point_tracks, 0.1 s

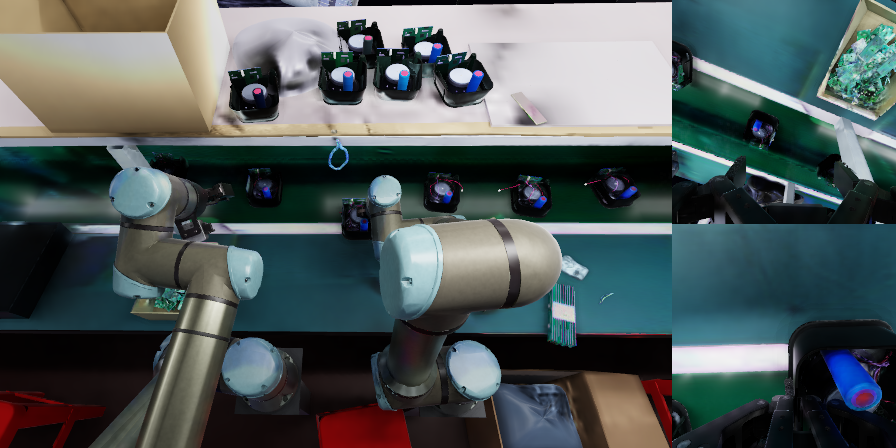R 126 -21 1146, 4 17 98, -100 -3 4, 4. L -294 -47 835, -4 0 100, -94 35 -3, 88. Camera 1038, -2 -50 -86
0: (379.4, 209.0, 1.028)
1: (380.2, 217.3, 1.146)
2: (372.4, 217.1, 1.147)
10: (187.4, 200.3, 0.715)
11: (184.4, 211.7, 0.833)
12: (229.2, 195.3, 0.837)

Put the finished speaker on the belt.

0: (378.2, 204.3, 1.036)
1: (378.1, 212.9, 1.154)
2: (371.8, 212.9, 1.155)
10: (186.2, 204.0, 0.721)
11: (183.0, 216.1, 0.838)
12: (227.2, 198.3, 0.843)
